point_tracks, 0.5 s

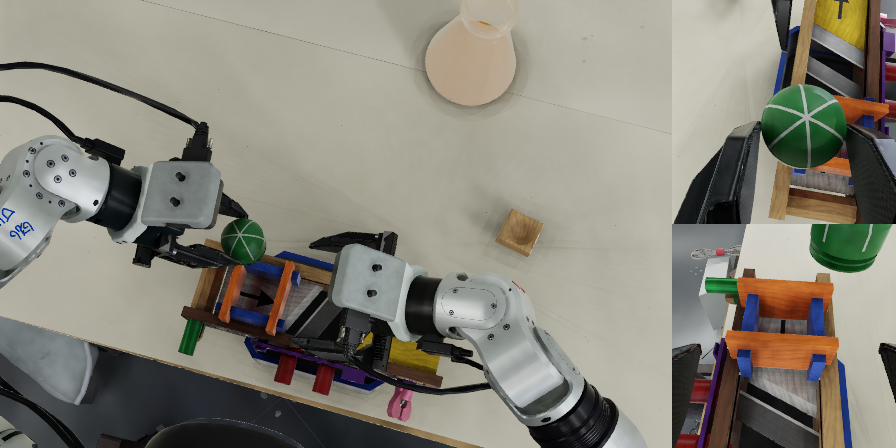R -22 62 764, -86 -6 50, 21 -94 25, 81. L -90 11 747, 73 31 61, -15 94 -31, 38. Camera 918, 0 -25 -97
0: (436.2, 308.1, 0.703)
1: (299.1, 349.3, 0.751)
2: (324.0, 239.3, 0.776)
10: (108.9, 190.9, 0.675)
11: (225.9, 268.6, 0.738)
12: (238.0, 206.0, 0.756)

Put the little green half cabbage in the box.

0: (436.1, 308.0, 0.703)
1: (298.9, 349.4, 0.751)
2: (323.8, 239.2, 0.776)
10: (133.2, 230.1, 0.685)
11: (235.7, 310.5, 0.753)
12: (254.6, 251.4, 0.768)
